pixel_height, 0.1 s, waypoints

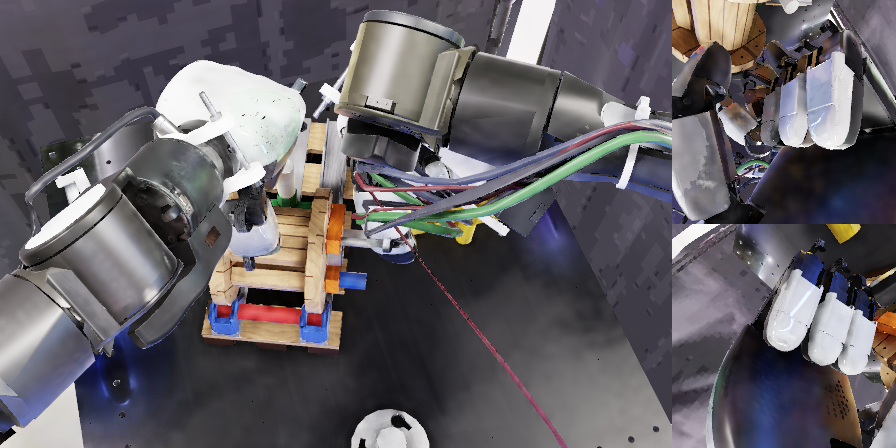R 51 588 311, -24 86 -45, -9 -48 -87, 10, tips 33 87 68, 33 51 73, 25 75 6, 39 75 -6, 52 74 -22. L -56 542 322, 36 93 2, 7 -5 100, 28, tips 23 -95 69, 22 -40 71, 23 -72 9, 39 -70 -3, 56 -67 -12. Camera 698, 0 87 49, 100 0 0

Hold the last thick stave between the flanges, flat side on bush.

R396243110499501500490t500501500i500500500l500500500 L248203153503497483472t501513496i501489495m500500500
